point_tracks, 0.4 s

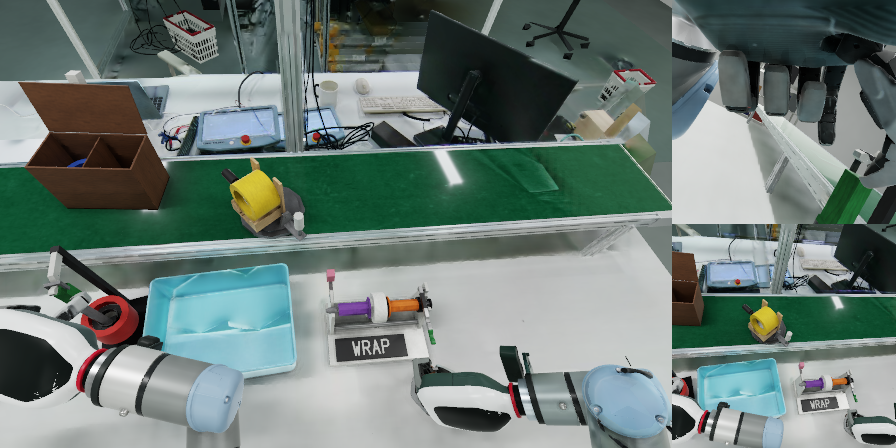R 207 325 713, -9 0 100, -100 3 -9, 23, tips 28 92 189, 29 131 191, 32 113 125, 3 132 142, -23 143 118. L -470 140 539, -40 -38 83, -91 28 -30, 43, tips -21 89 196, -24 145 202, -19 114 125, -3 124 104, 16 127 84. Camera 818, 6 -56 -83
0: (454.7, 400.3, 0.594)
1: (439.2, 370.1, 0.715)
2: (420.3, 371.6, 0.711)
3: (0.028, 0.092, 0.189)
4: (0.029, 0.131, 0.191)
5: (0.032, 0.113, 0.125)
6: (0.003, 0.132, 0.142)
7: (-0.023, 0.143, 0.118)
10: (25.3, 360.8, 0.439)
11: (32.1, 314.8, 0.530)
12: (76.2, 301.2, 0.549)
13: (-0.021, 0.089, 0.196)
14: (-0.024, 0.145, 0.202)
15: (-0.019, 0.114, 0.125)
16: (-0.003, 0.124, 0.104)
17: (0.016, 0.127, 0.084)

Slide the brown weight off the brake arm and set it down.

0: (451.0, 401.8, 0.605)
1: (431.3, 372.3, 0.726)
2: (422.7, 373.0, 0.724)
3: (0.028, 0.091, 0.190)
4: (0.029, 0.132, 0.191)
10: (25.1, 360.8, 0.439)
11: (30.2, 315.2, 0.529)
12: (77.8, 300.6, 0.549)
14: (-0.024, 0.145, 0.201)
